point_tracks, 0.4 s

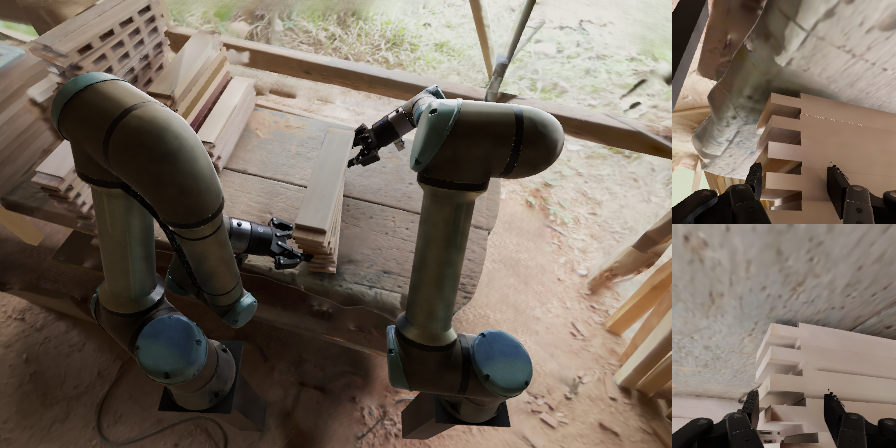R 31 -202 1163, -80 47 36, 22 80 -55, 56. L -76 61 980, 79 18 59, -23 -80 55, 55. Camera 939, 1 -56 -83
0: (379.6, 135.5, 1.119)
1: (343.3, 148.8, 1.184)
2: (349.2, 166.5, 1.142)
10: (263.9, 240.4, 0.909)
11: (303.4, 235.6, 1.001)
12: (308.9, 260.3, 0.959)

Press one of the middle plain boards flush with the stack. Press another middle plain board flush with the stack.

0: (383.3, 131.5, 1.107)
1: (346.4, 145.3, 1.171)
2: (352.5, 162.9, 1.130)
10: (259.7, 239.0, 0.894)
11: (300.3, 234.1, 0.985)
12: (305.7, 259.0, 0.944)
